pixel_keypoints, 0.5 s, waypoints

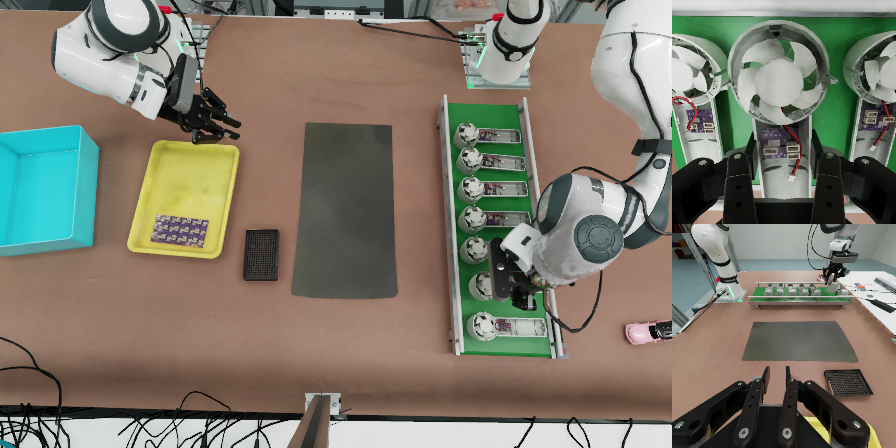R -234 -217 919, 74 24 62, -3 95 -32, 29. L 397 139 913, 3 34 94, 2 -94 33, 43. Camera 1039, 1 -32 -95

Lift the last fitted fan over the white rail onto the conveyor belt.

R349327500400344501398376499 L685574548662582536663596551
